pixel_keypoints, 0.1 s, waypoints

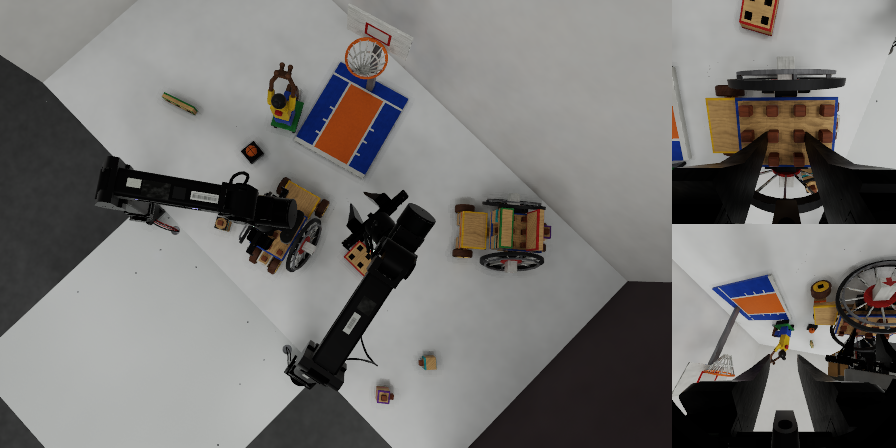R 53 -51 1004, -38 -57 73, -75 65 12, 36. L -146 11 1117, 17 24 95, -50 86 -13, 45. Camera 1233, 0 -11 -99

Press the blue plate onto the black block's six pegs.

R549512500533453500514478500 L426488500440513502443502497
